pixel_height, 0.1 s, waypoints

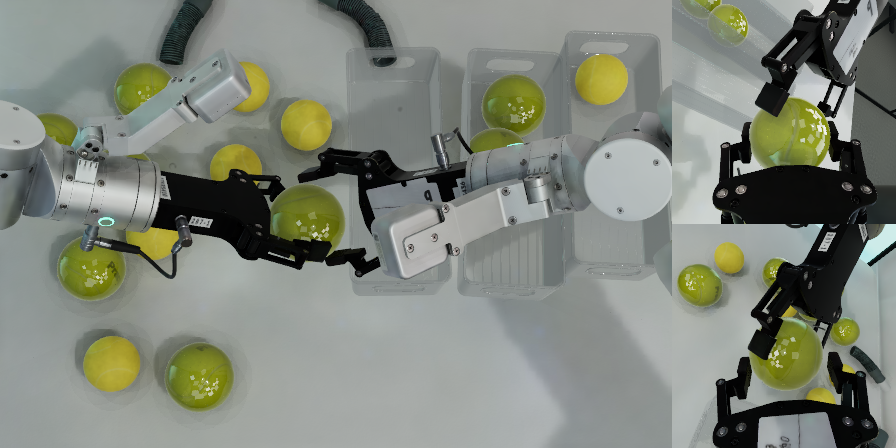R -11 689 212, -86 51 0, -29 -49 82, 69. L -37 699 209, 86 51 0, 29 -49 -82, 62. Camera 867, -1 96 28, 100 1 0

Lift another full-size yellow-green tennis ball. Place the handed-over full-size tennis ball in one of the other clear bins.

R313222166500500498501 L301222168500500500487
